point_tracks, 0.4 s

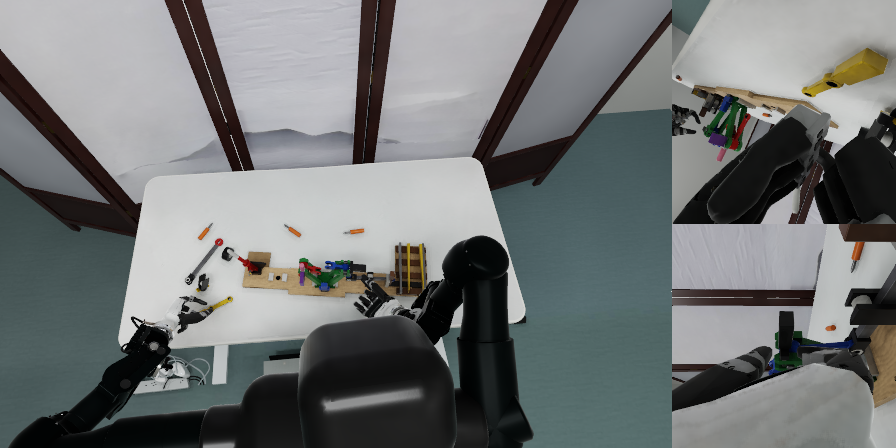R 73 145 1073, -45 -78 43, 2 48 88, 21, tips -18 142 185, -14 179 189, -25 143 149, -46 148 144, -68 151 138. L -351 228 1093, 76 -21 62, -64 -42 65, 28, tips 44 118 189, 45 185 194, 49 130 149, 69 135 140, 89 138 130. Camera 1143, 0 -47 -88
0: (385.6, 316.8, 1.020)
1: (363.4, 274.9, 1.055)
2: (362.8, 280.3, 1.090)
3: (-0.018, 0.142, 0.185)
4: (-0.014, 0.179, 0.189)
5: (-0.025, 0.143, 0.149)
6: (-0.046, 0.148, 0.144)
7: (-0.068, 0.151, 0.138)
10: (163.3, 322.8, 1.019)
11: (204.5, 302.3, 1.109)
12: (212.0, 311.9, 1.078)
13: (0.044, 0.118, 0.189)
14: (0.045, 0.185, 0.194)
15: (0.049, 0.130, 0.149)
16: (0.069, 0.135, 0.140)
17: (0.089, 0.138, 0.130)

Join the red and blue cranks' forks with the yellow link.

0: (385.6, 316.9, 1.021)
1: (363.5, 274.5, 1.052)
2: (362.7, 280.9, 1.094)
3: (-0.018, 0.142, 0.184)
10: (152.8, 318.6, 1.014)
11: (192.9, 300.1, 1.114)
12: (201.4, 314.2, 1.086)
